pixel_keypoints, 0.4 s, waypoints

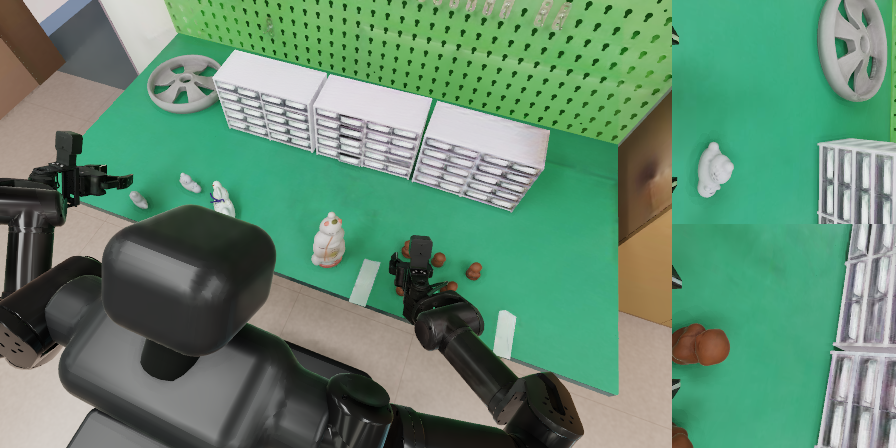R 198 95 1063, 7 -36 93, 100 9 -4, 58. L -599 -138 1069, 29 -29 91, 93 31 -20, 81. Camera 1040, 0 -50 -87

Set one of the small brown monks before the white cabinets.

R576564556561532550585537549 L245437499301434498268416500
